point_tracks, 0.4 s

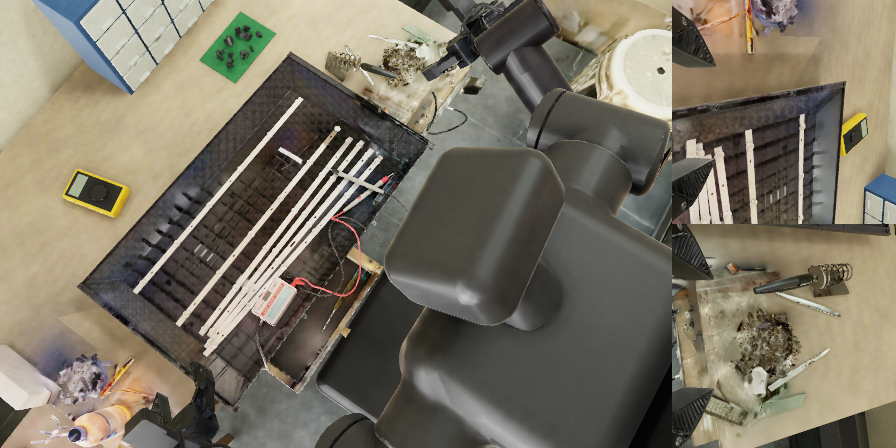R 231 -376 1155, -32 -5 95, 68 -70 20, 91. L -303 299 961, -40 -39 83, 72 -69 2, 81. Camera 1173, 0 -24 -97
0: (465.0, 46.5, 1.041)
1: (420.1, 77.0, 1.144)
2: (451.0, 46.2, 1.166)
10: (188.2, 424.5, 0.861)
11: (197.4, 360.9, 0.962)
12: (159.1, 397.8, 0.959)

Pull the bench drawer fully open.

0: (470.4, 46.8, 1.041)
1: (425.8, 76.8, 1.145)
2: (457.4, 46.9, 1.165)
10: (242.6, 459.2, 0.862)
11: (245.8, 398.6, 0.967)
12: (221.2, 425.7, 0.970)
